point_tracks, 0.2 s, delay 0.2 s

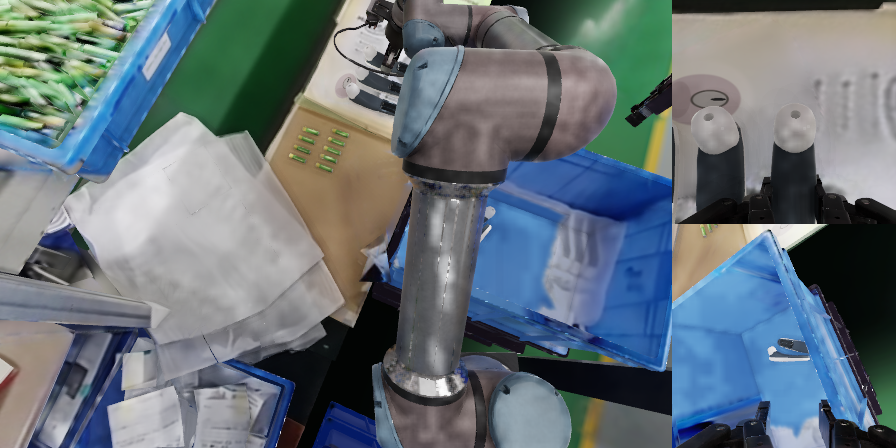R 553 -200 735, -34 50 80, 64 -49 59, 42. L 135 -408 1030, -12 23 97, 39 -89 25, 33. Camera 903, -1 -27 -96
0: (708.9, 60.6, 0.640)
1: (634.5, 120.4, 0.717)
2: (641.4, 109.1, 0.754)
10: (401.6, 32.9, 0.914)
11: (392.2, 56.9, 1.037)
12: (384.9, 73.1, 1.023)

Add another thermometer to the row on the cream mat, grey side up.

0: (709.0, 60.4, 0.640)
1: (634.6, 120.2, 0.717)
2: (641.5, 108.9, 0.754)
10: (401.5, 33.1, 0.914)
11: (393.1, 55.0, 1.039)
12: (383.9, 75.4, 1.022)
